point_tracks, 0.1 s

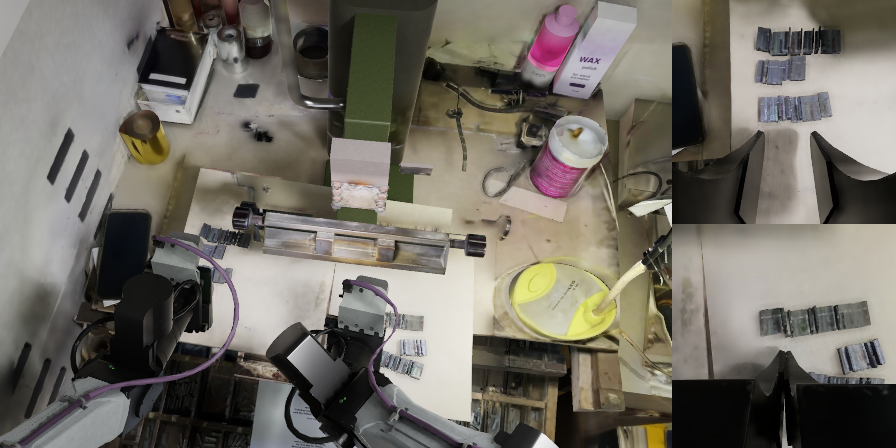R 44 161 887, 26 -46 85, 96 18 -20, 0. L -211 92 910, 16 -54 83, 98 19 -6, 37. Camera 901, 2 -43 -90
0: (345.5, 389.6, 0.785)
1: (359.0, 331.7, 0.889)
2: (372.3, 334.7, 0.885)
10: (165.1, 340.6, 0.811)
11: (214.6, 288.9, 0.909)
12: (178.0, 281.4, 0.912)

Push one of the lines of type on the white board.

0: (333.8, 375.1, 0.786)
1: (342.5, 316.0, 0.889)
2: (355.7, 319.1, 0.887)
10: (167.9, 339.2, 0.814)
11: (219.0, 286.6, 0.909)
12: (182.5, 278.3, 0.913)
